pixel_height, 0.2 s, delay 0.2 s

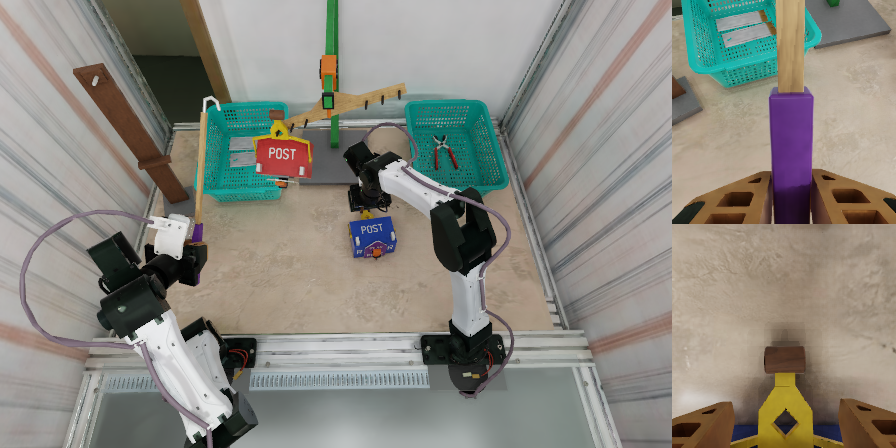R 78 881 562, -4 97 26, 99 0 16, 51. L -299 681 335, 20 59 78, 97 0 -25, 16. Camera 950, -1 87 49, 100 1 0

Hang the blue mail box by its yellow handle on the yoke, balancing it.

R366208036500501499501 L196246269500500500484
